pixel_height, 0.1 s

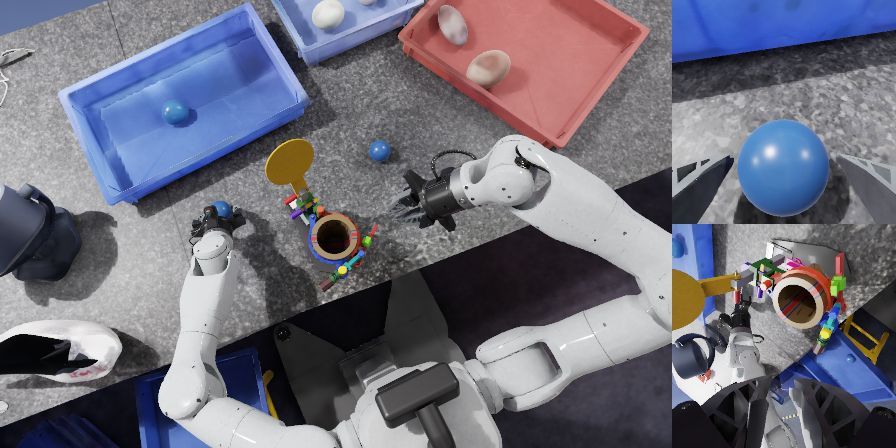R 120 846 229, -65 75 -9, 64 48 -60, 19. L -334 1225 344, -17 71 68, 97 -1 26, 77. Camera 1257, 0 97 24, 100 0 0

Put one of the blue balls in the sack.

R394216411500500500499 L220212030500499500459
